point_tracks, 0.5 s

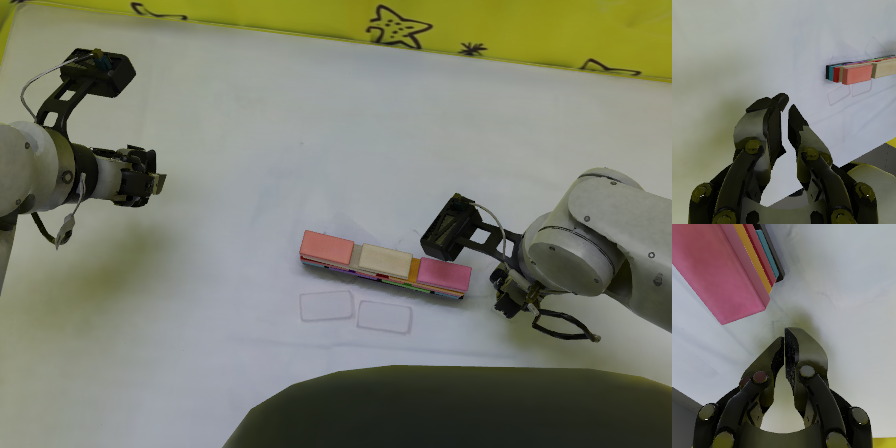R 202 83 992, -13 31 94, 57 -75 33, 0. L -193 -45 891, 45 1 90, 88 18 -44, 0. Camera 1014, 0 -26 -97
0: (543.7, 267.1, 0.879)
1: (502.3, 300.7, 0.988)
2: (510.8, 287.5, 0.995)
10: (71.8, 173.8, 0.783)
11: (161.4, 182.9, 0.886)
12: (146.7, 179.9, 0.895)

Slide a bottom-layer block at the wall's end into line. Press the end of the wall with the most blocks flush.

0: (552.1, 268.1, 0.888)
1: (494.9, 297.7, 0.994)
2: (506.9, 289.3, 1.002)
10: (128.9, 163.4, 0.836)
11: (210.4, 205.7, 0.927)
12: (196.8, 204.9, 0.938)
